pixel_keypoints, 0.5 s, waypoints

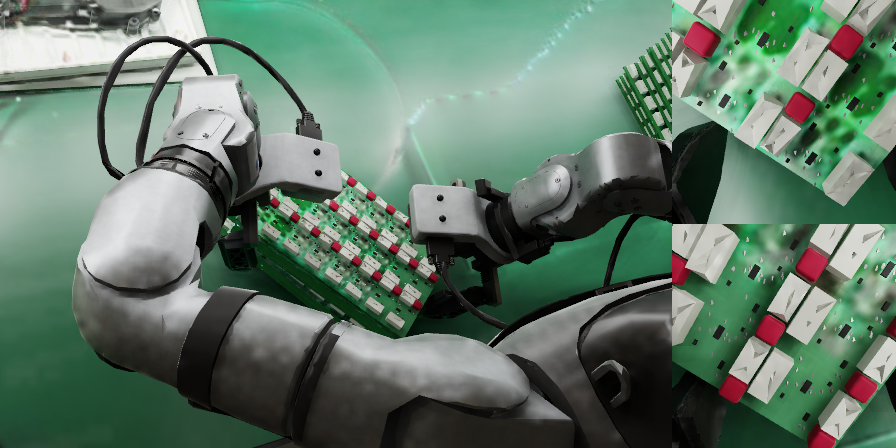R 79 43 856, -65 38 65, -5 -88 47, 80. L -84 -2 813, 2 44 90, 7 90 -44, 80. Camera 724, 33 -44 -84

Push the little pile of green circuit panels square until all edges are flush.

R678488498582627499574491496 L396406504417586499417440503
